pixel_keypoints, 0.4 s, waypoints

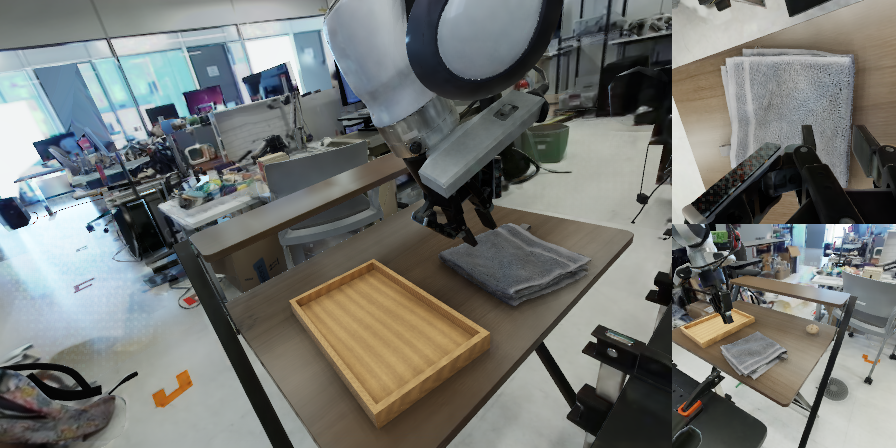R 206 9 474, 57 69 44, -75 66 -5, 34. Camera 348, -21 -89 -40

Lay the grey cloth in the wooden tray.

R599458590643523583621554586
